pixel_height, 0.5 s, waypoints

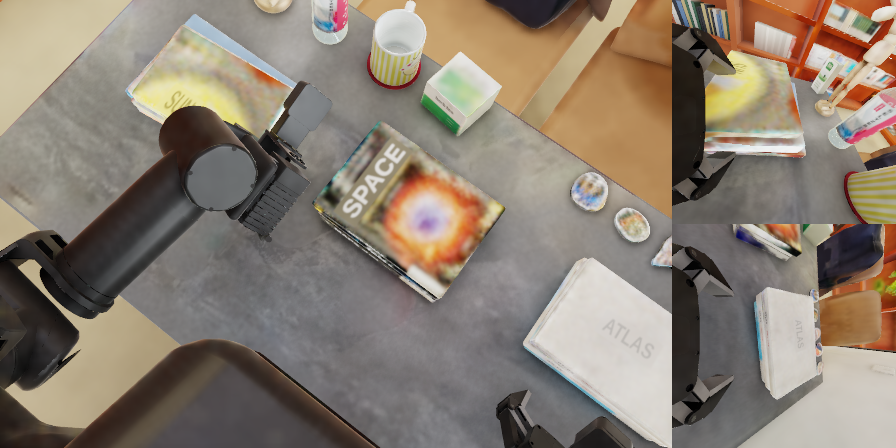R 288 830 -45, 50 73 47, 71 -3 -70, 107. L -149 830 354, -35 69 63, 70 64 -31, 107. Camera 907, 0 97 26, 100 0 0

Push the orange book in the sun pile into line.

R560424077500500500500 L222128079501499501500
